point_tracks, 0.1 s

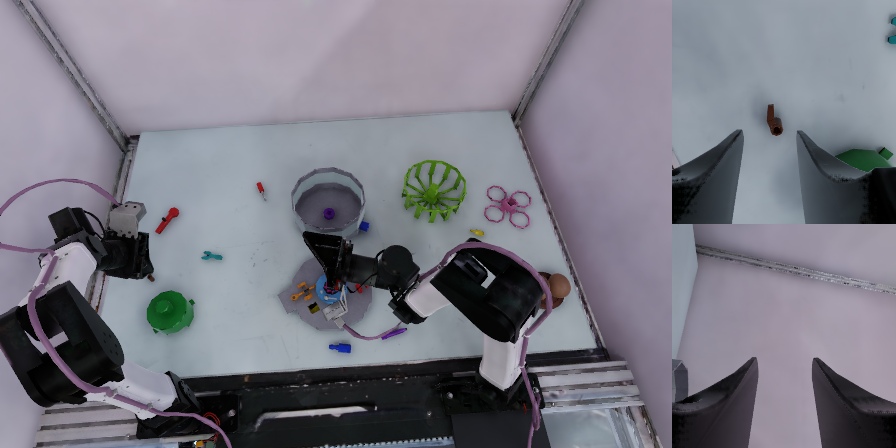R -55 36 834, -98 -20 4, 1 -22 -97, 36. L -447 95 944, 12 -1 99, 98 16 -12, 37. Camera 923, -1 -49 -87
0: (367.2, 253.4, 0.830)
1: (309.7, 244.0, 0.861)
2: (308.1, 239.0, 0.807)
10: (105.4, 272.2, 0.824)
11: (152.2, 267.6, 0.940)
12: (129.4, 263.3, 0.947)

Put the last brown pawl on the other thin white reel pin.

0: (366.5, 250.8, 0.827)
1: (308.5, 240.5, 0.855)
2: (307.4, 236.2, 0.801)
10: (105.4, 272.2, 0.824)
11: (151.9, 267.5, 0.940)
12: (129.7, 263.4, 0.947)
